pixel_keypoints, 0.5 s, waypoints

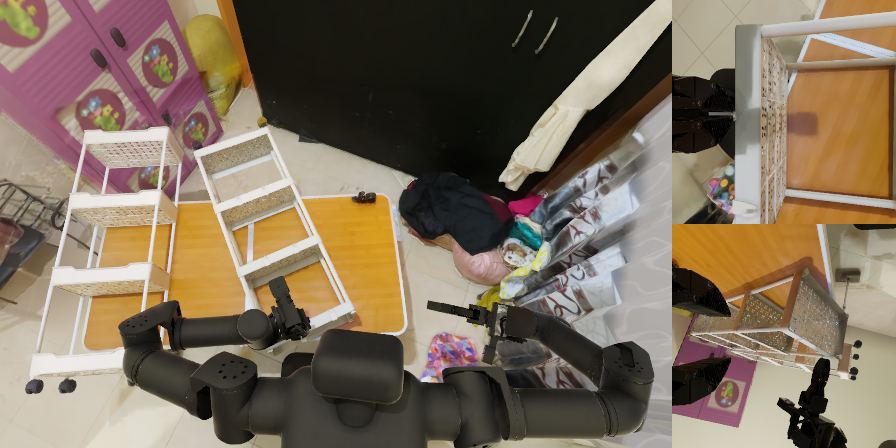R 292 251 1132, -93 -15 34, -30 -24 -92, 46. L -113 345 1151, 4 48 87, 91 -39 18, 3. Camera 1427, 1 -39 -92

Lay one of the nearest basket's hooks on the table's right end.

R635635499595622503594621495 L462644483469658484465661486
